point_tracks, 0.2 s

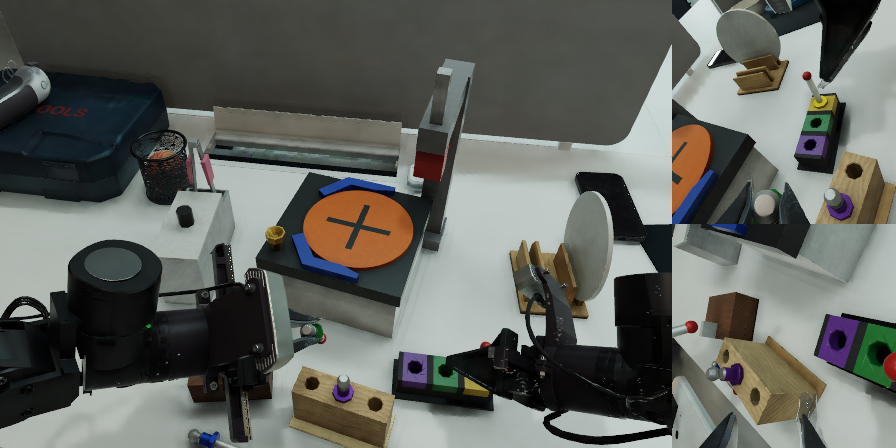R 134 147 538, -73 8 68, 65 39 65, 27. L -28 103 501, 88 0 48, 17 94 -31, 13. Camera 606, 0 -72 -70
0: (589.6, 381.1, 0.457)
1: (454.7, 362.1, 0.523)
2: (477.3, 371.7, 0.554)
10: (179.4, 345.2, 0.443)
11: (309.9, 349.0, 0.496)
12: (304.7, 314.2, 0.507)

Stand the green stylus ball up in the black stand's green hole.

0: (576.2, 364.9, 0.451)
1: (441.1, 354.3, 0.516)
2: (465.1, 370.5, 0.545)
10: (178.1, 347.5, 0.442)
11: (310.5, 340.6, 0.492)
12: (307.8, 319.2, 0.496)
